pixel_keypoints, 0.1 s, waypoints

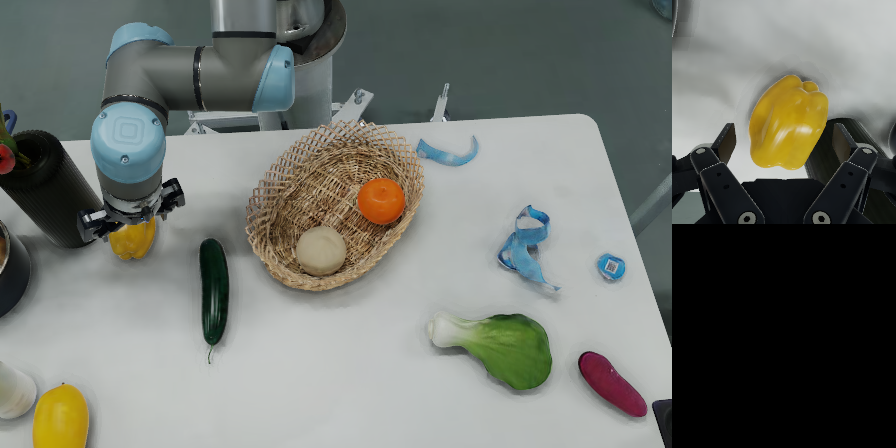R -309 2 914, -29 31 91, -84 36 -39, 87. Camera 858, 1 -47 -88

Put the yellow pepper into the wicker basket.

R296467518330490515266526518
